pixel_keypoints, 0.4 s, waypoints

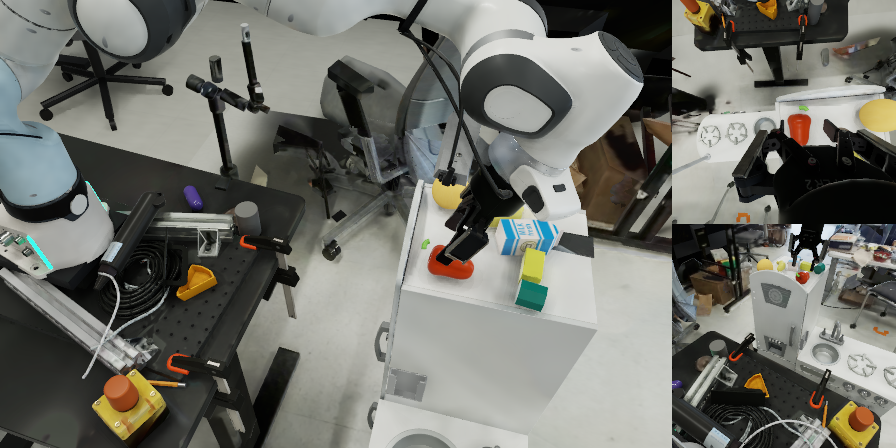R 168 28 777, -38 57 73, 31 -66 68, 71. Camera 744, 0 -70 -72

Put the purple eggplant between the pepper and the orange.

R615367477575493456571442462
